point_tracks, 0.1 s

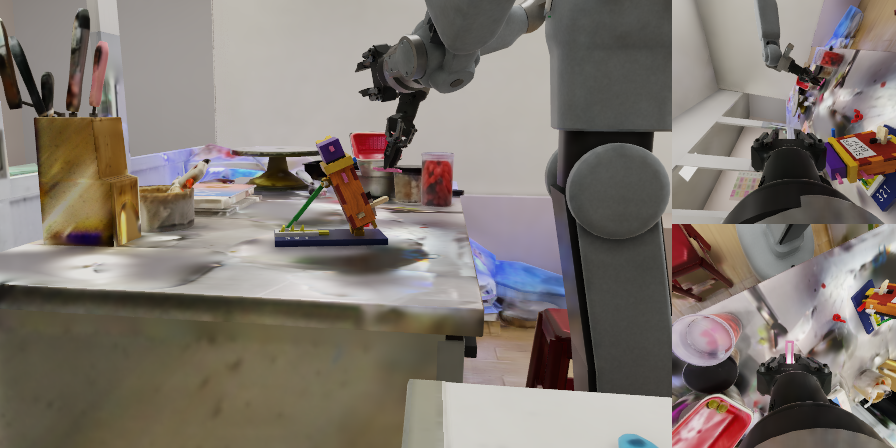R 127 -139 1514, -30 95 4, -57 -15 -81, 19. L 45 -257 1135, -33 -8 94, 17 97 15, 34. Camera 236, 0 -98 -18
0: (404.3, 118.3, 1.509)
1: (393.0, 168.0, 1.530)
2: (384.9, 164.4, 1.498)
10: (388.5, 71.5, 1.022)
11: (363.6, 96.2, 1.139)
12: (358.5, 65.8, 1.131)

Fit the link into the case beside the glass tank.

0: (402.8, 110.8, 1.489)
1: (386.3, 159.2, 1.492)
2: (382.1, 156.4, 1.476)
10: (389.0, 72.3, 1.022)
11: (363.6, 97.2, 1.138)
12: (358.6, 67.0, 1.130)
